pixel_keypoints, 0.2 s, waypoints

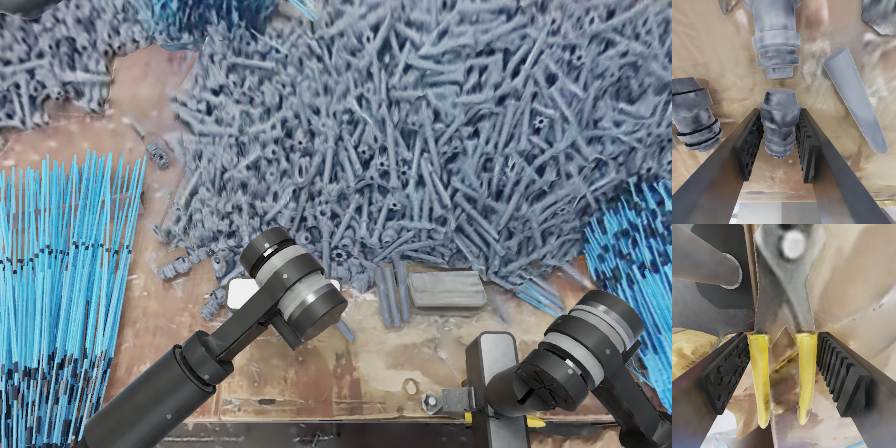R 195 256 681, 1 42 91, 1 -91 42, 50. L -64 147 733, 1 42 91, 100 1 -2, 26. Camera 746, -1 -42 -91

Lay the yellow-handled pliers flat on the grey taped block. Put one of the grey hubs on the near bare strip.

R661757500637785513635754487 L447610500462643501449642500
